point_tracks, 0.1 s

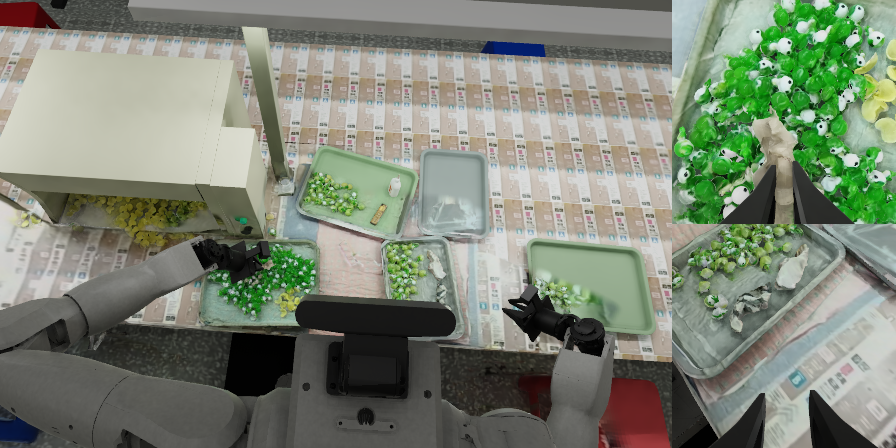R 451 216 1161, -53 -17 83, 69 -66 30, 26. L -221 124 1280, 50 24 83, 24 89 -40, 10. Camera 1297, 2 -40 -92
0: (552.6, 323.4, 1.061)
1: (504.5, 313.5, 1.154)
2: (514.7, 300.7, 1.168)
10: (229.6, 260.2, 1.180)
11: (259.8, 272.1, 1.274)
12: (258.0, 262.4, 1.286)

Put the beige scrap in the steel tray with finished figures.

0: (552.7, 323.4, 1.061)
1: (504.3, 313.8, 1.154)
2: (514.9, 300.4, 1.168)
10: (235.9, 258.9, 1.161)
11: (265.1, 269.8, 1.258)
12: (263.9, 263.2, 1.266)
